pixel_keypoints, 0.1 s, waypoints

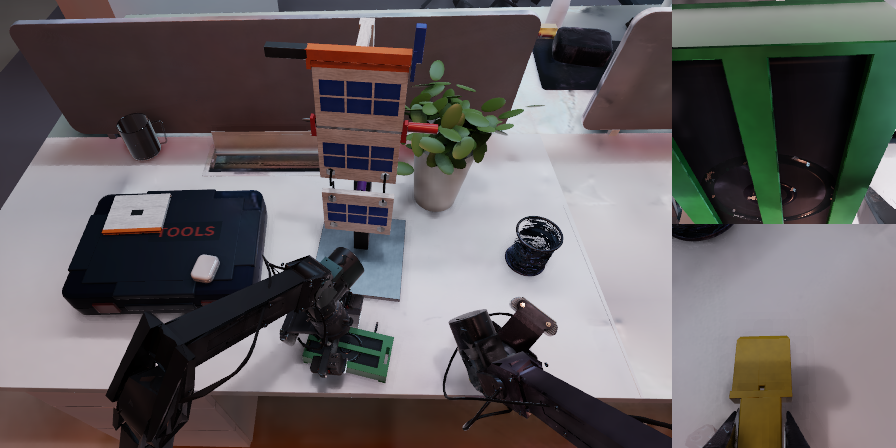R 315 215 793, 51 -4 86, 70 59 -39, 19. L 22 229 811, 29 65 71, 26 -76 59, 78. Camera 815, -3 -61 -79

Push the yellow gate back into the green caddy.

R657707486660673488670684499 L492634501516661486508703516
